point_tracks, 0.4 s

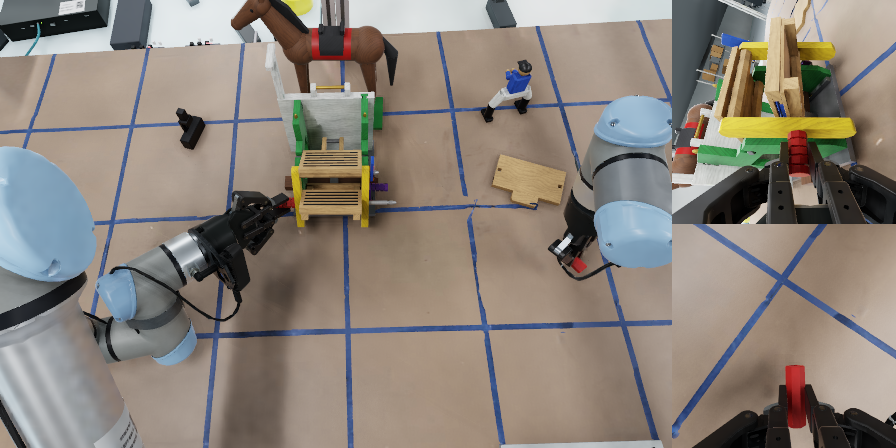R 409 54 749, 19 56 80, -80 56 -20, 18. L -100 -35 788, 74 -46 49, 4 76 65, 20. Camera 791, -5 -40 -91
0: (591.0, 214.9, 0.653)
1: (579.1, 248.7, 0.753)
2: (564.1, 261.3, 0.746)
10: (224.7, 236.0, 0.729)
11: (282.8, 213.0, 0.801)
12: (280.1, 195.9, 0.775)

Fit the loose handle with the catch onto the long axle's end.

0: (576.9, 210.9, 0.658)
1: (561.0, 244.9, 0.760)
2: (551.1, 249.6, 0.759)
10: (224.7, 236.0, 0.729)
11: (282.2, 208.9, 0.795)
12: (280.8, 200.3, 0.782)
